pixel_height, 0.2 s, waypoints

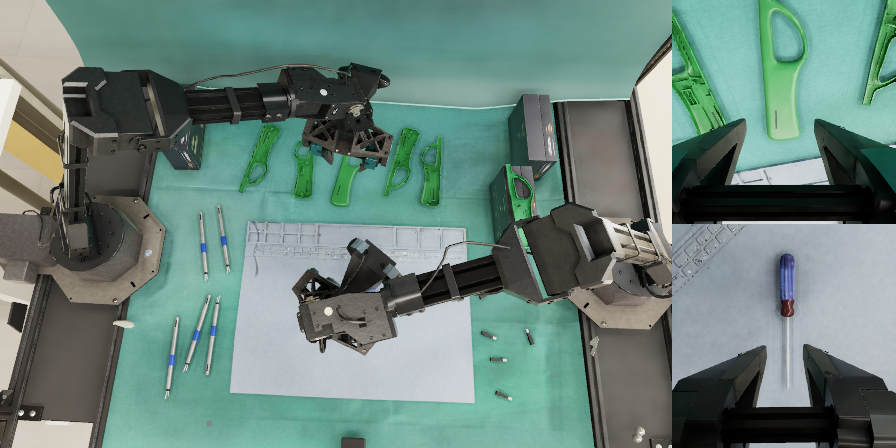R 18 828 143, 22 94 25, 74 0 -67, 26. L 16 819 414, 0 100 0, 96 0 -27, 50. Camera 890, 0 94 33, 100 0 0

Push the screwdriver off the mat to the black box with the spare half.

R350309046497501502493 L346168049500500500499
